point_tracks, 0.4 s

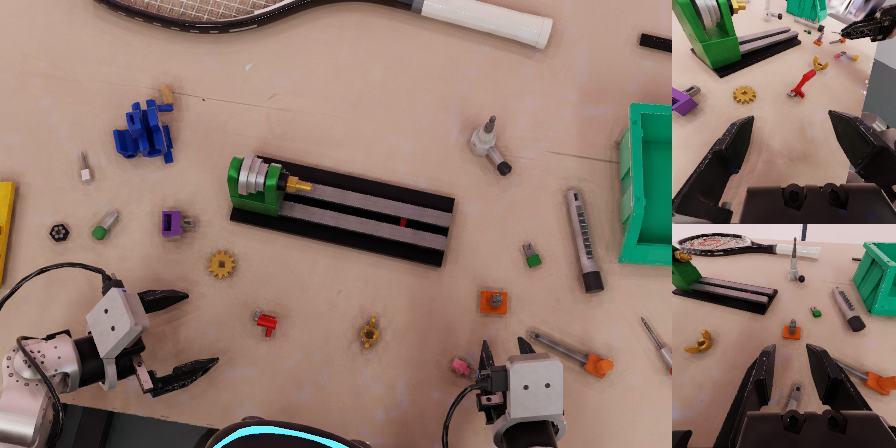R 178 132 883, -8 -71 70, 100 -8 3, 34. L -153 113 896, 85 -22 48, 45 77 -45, 82. Camera 936, 0 -28 -96
0: (531.9, 450.4, 0.798)
1: (479.0, 350.7, 0.882)
2: (529.6, 346.2, 0.883)
10: (81.8, 362.1, 0.838)
11: (211.4, 369.4, 0.873)
12: (176.1, 290.9, 0.919)

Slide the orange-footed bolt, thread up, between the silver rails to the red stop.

0: (517.9, 435.7, 0.801)
1: (476.6, 336.0, 0.887)
2: (526.2, 336.6, 0.887)
